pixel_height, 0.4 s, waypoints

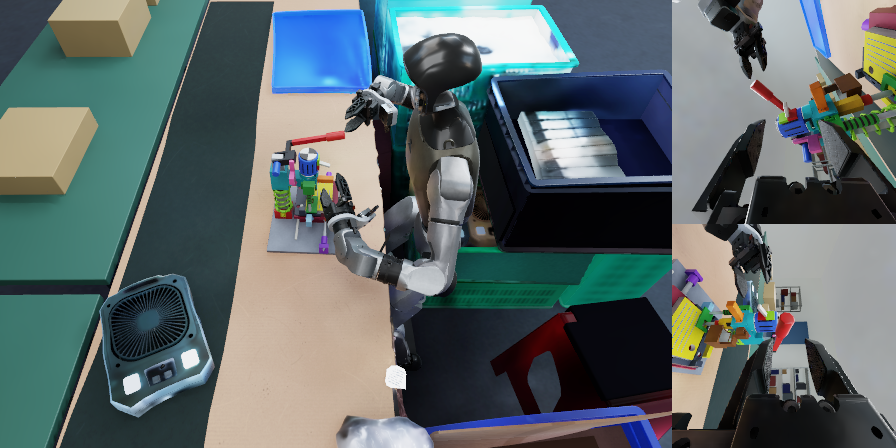R 31 701 855, -56 -2 -83, 0 -100 2, 34. L -6 768 712, -24 -16 96, -50 86 2, 60. Camera 948, 0 79 61, 100 0 0

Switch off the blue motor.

R343130244500500499501 L332181186500499491460
